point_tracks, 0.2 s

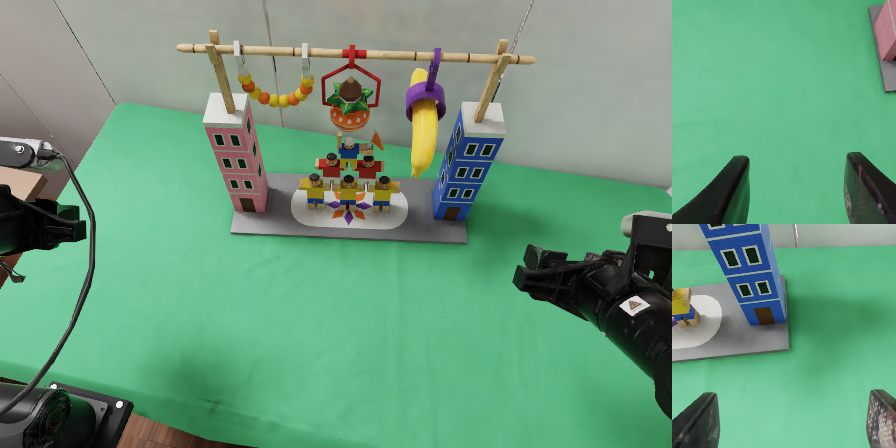R 259 40 506, -1 -32 95, 99 14 6, 63. L -342 -13 533, 7 -17 98, 99 10 -5, 40. Camera 724, 0 -51 -86
0: (630.3, 312.9, 0.393)
1: (527.6, 254.5, 0.504)
2: (597.5, 264.1, 0.509)
10: (-37.2, 231.5, 0.415)
11: (75.8, 215.1, 0.532)
12: (28.1, 210.5, 0.535)

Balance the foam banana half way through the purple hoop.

0: (648.7, 335.1, 0.382)
1: (544.6, 276.0, 0.498)
2: (618.2, 290.7, 0.498)
10: (-37.4, 231.5, 0.415)
11: (75.5, 215.1, 0.532)
12: (28.2, 210.5, 0.535)
